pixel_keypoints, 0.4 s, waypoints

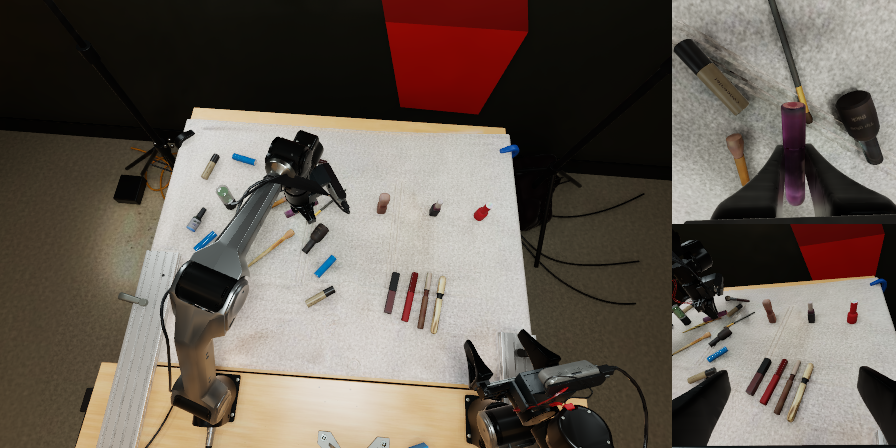R 277 205 645, -23 -68 70, 97 -10 21, 100. L -84 -42 915, 0 34 94, 45 84 -31, 15. Camera 904, 1 -35 -94

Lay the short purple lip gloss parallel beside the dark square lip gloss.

R702785500629686500690668500 L512518453516545463509539456
